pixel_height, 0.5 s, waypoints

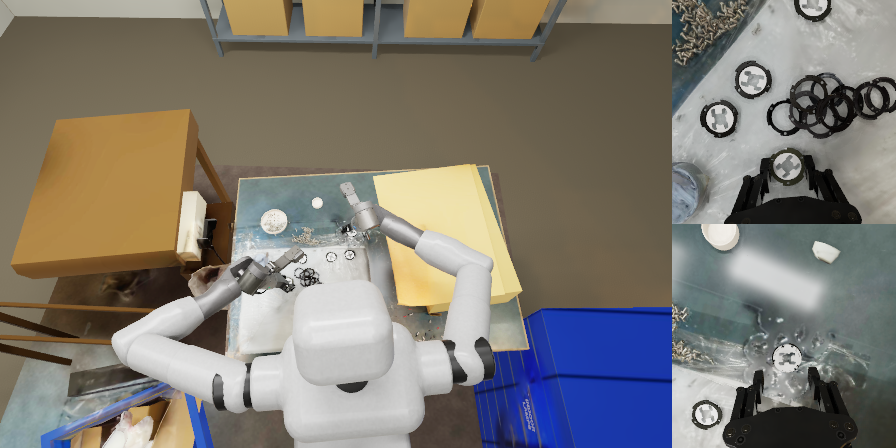R 31 1223 612, -14 94 32, 92 0 39, 49. L -193 1253 424, 26 93 27, 71 1 -70, 36. Camera 1268, -2 89 46, 100 2 0

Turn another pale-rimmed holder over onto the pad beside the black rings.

R352228042500500500501 L287282014499499500513
